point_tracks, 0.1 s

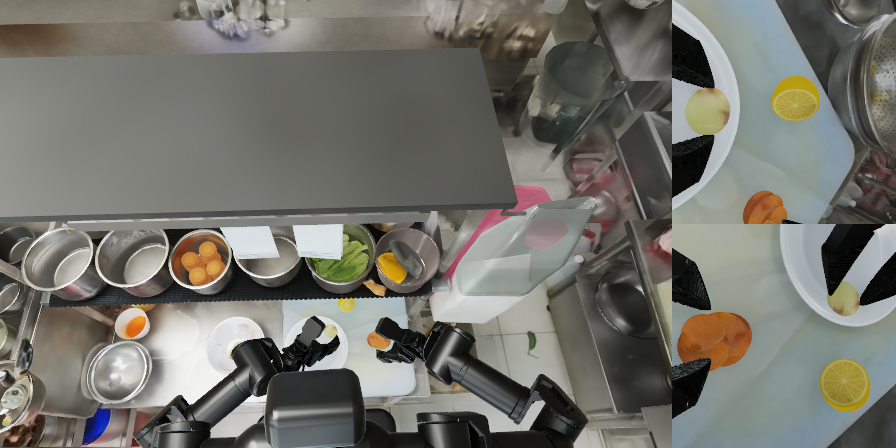R 145 372 1346, -38 20 90, 47 -80 37, 47. L -20 341 1357, 45 -12 89, 78 54 -32, 45. Camera 1411, 0 -45 -90
0: (402.6, 345.7, 1.237)
1: (377.9, 353.3, 1.333)
2: (387.1, 333.9, 1.358)
10: (310.5, 346.7, 1.251)
11: (337.6, 339.0, 1.347)
12: (321.5, 326.0, 1.368)

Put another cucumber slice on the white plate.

0: (402.6, 345.7, 1.238)
1: (378.0, 353.1, 1.334)
2: (387.0, 334.1, 1.358)
10: (310.8, 346.8, 1.251)
11: (337.8, 339.0, 1.347)
12: (322.0, 326.2, 1.368)
